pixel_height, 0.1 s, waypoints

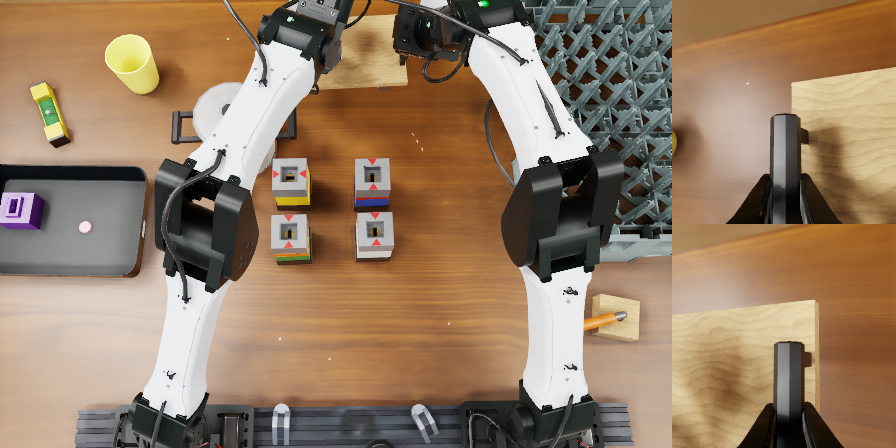R 98 751 542, -35 81 47, 92 38 4, 14. L -85 752 534, -32 75 58, 93 37 4, 14. Camera 898, -1 95 30, 100 1 0

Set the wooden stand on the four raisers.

R409034210503498500486 L277039211501499501486
